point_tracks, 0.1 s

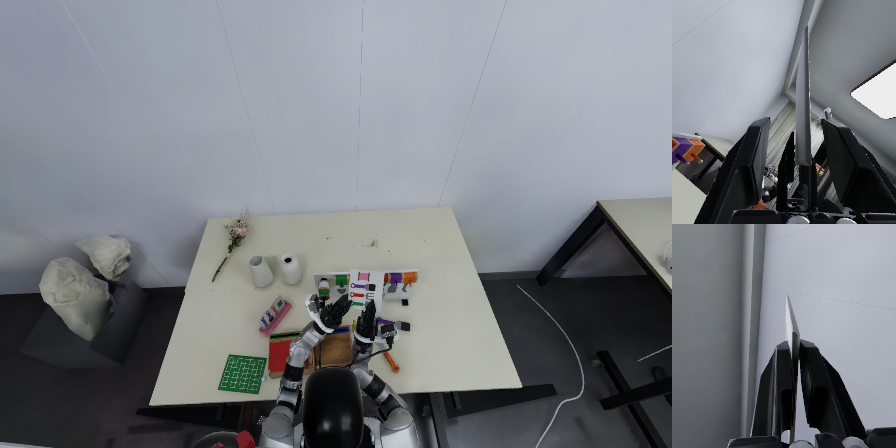R 99 217 819, 16 -95 -27, 11 -26 96, 4. L 36 211 831, 67 -70 -24, -10 23 -97, 37. Camera 1076, -3 -65 -76
0: (363.8, 339.1, 0.851)
1: (371.9, 304.7, 0.807)
2: (371.8, 300.3, 0.830)
10: (321.0, 325.6, 0.860)
11: (348.3, 304.1, 0.803)
12: (349.5, 294.3, 0.858)

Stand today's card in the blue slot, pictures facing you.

0: (363.9, 339.0, 0.852)
1: (371.9, 304.3, 0.809)
2: (371.9, 300.6, 0.829)
10: (323.7, 324.9, 0.854)
11: (351.8, 304.2, 0.796)
12: (353.0, 294.1, 0.851)
